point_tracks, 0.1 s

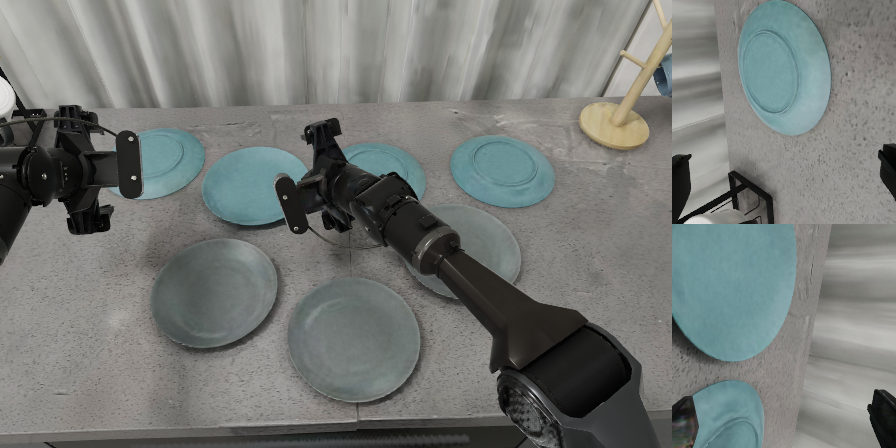R -32 -82 764, -40 -29 87, -21 -89 -40, 98. L -330 -73 706, -7 -15 99, 6 99 15, 98. Camera 657, 0 -62 -78
0: (348.6, 188.4, 0.660)
1: (323.4, 205.3, 0.788)
2: (305.6, 131.9, 0.740)
10: (57.9, 176.1, 0.587)
11: (104.0, 213.1, 0.715)
12: (93.0, 128.3, 0.697)

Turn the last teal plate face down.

0: (333.8, 199.0, 0.665)
1: (311.8, 216.5, 0.793)
2: (290.6, 144.6, 0.747)
10: (57.9, 176.0, 0.587)
11: (104.1, 213.4, 0.715)
12: (93.0, 128.1, 0.697)
